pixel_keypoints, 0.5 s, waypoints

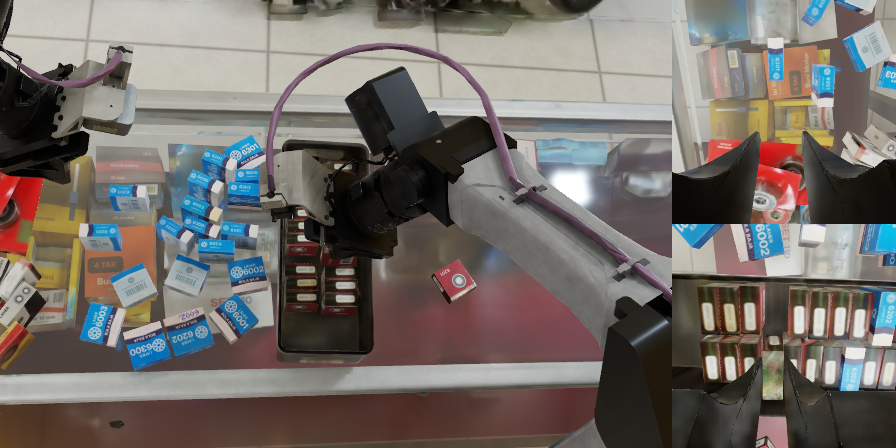R -1 25 840, -62 33 71, -2 -91 40, 15. L -278 -65 781, 43 35 83, 2 92 -40, 30. Camera 853, 13 -37 -92

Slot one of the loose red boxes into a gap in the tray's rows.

R577485500502569497501507504 L138315488227432490233361491
